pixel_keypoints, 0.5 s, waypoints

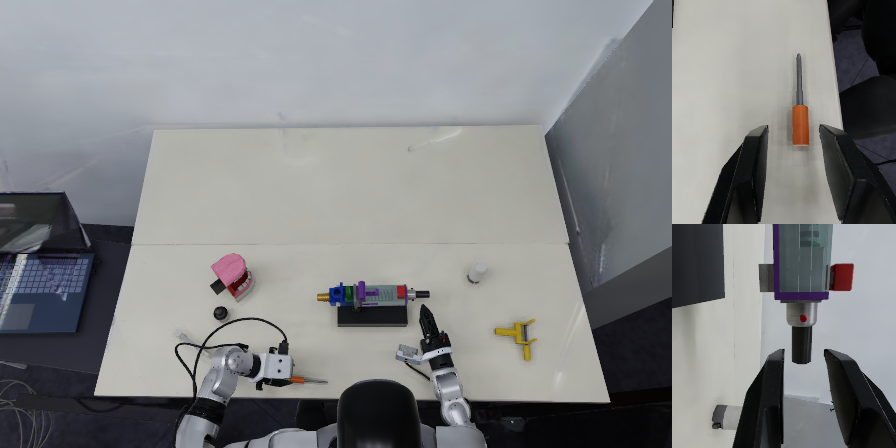R 199 198 1052, -23 -85 47, -10 -46 -88, 23. L -105 337 1045, 65 37 66, -8 90 -43, 31. Camera 1138, -1 -45 -89

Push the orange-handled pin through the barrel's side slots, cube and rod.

R605708500586634497588627503 L412714504451747502454707505
